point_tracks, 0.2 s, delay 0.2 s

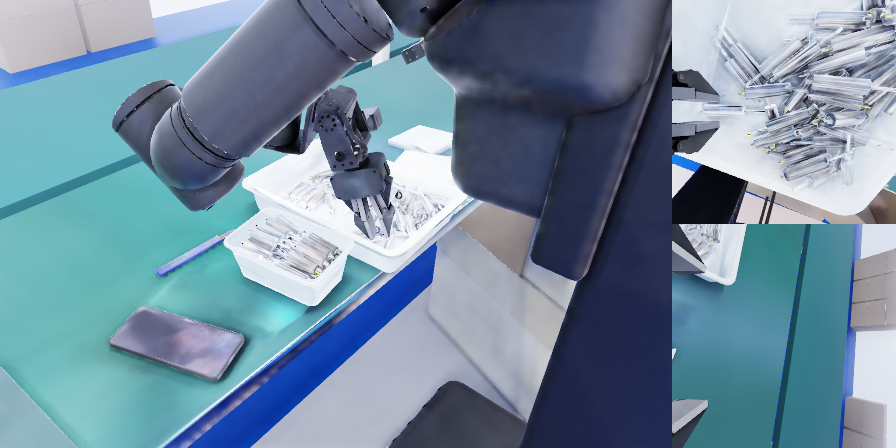R 145 -344 1087, -74 26 61, 43 -52 74, 107. L 70 6 879, 33 81 48, 91 -13 -39, 20. Camera 571, 0 -81 -58
0: (461.1, 23.9, 1.014)
1: (397.3, 62.4, 1.040)
2: (418.2, 44.6, 1.134)
10: (356.0, 163.5, 0.822)
11: (390.3, 225.8, 0.872)
12: (367.4, 229.0, 0.887)

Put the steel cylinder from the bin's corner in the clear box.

10: (358.3, 168.2, 0.830)
11: (391.8, 230.4, 0.878)
12: (369.6, 233.0, 0.895)
